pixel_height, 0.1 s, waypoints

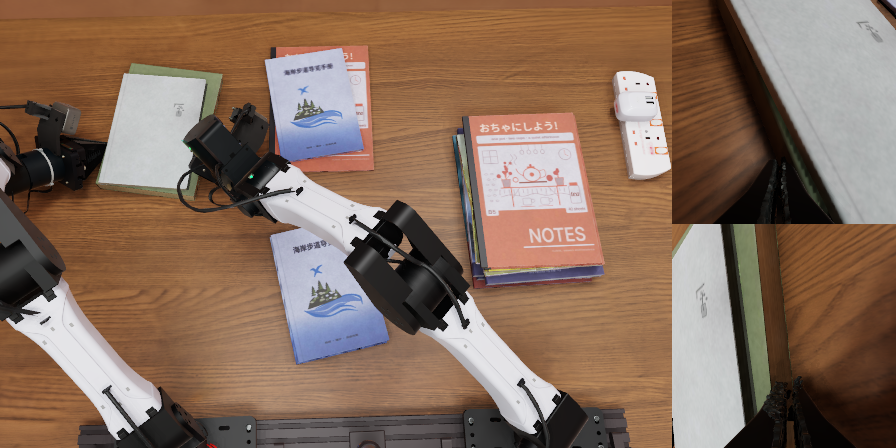R -213 872 421, -47 69 54, 73 65 -20, 0. L -402 883 437, 58 58 57, 80 -32 -50, 0. Camera 897, 0 95 32, 100 0 0

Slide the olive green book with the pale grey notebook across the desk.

R195169044499494506500 L119157026499510493500
